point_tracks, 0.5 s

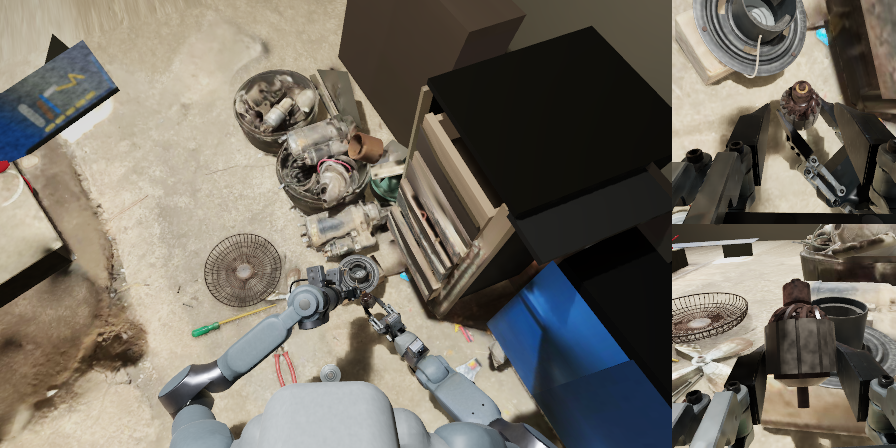R 103 250 1382, -61 -62 49, 78 -57 25, 42. L 54 209 1300, 43 6 90, 89 -23 -40, 42. Camera 1521, -2 -44 -90
0: (392.7, 328.2, 1.323)
1: (360.5, 306.7, 1.375)
2: (375.0, 295.0, 1.390)
10: (337.2, 296.3, 1.192)
11: (363.0, 290.8, 1.288)
12: (344.7, 294.2, 1.313)

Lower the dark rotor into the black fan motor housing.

0: (392.6, 326.5, 1.323)
1: (361.6, 303.7, 1.373)
2: (372.8, 294.3, 1.384)
10: (337.1, 296.3, 1.192)
11: (362.9, 290.9, 1.288)
12: (344.7, 294.2, 1.313)
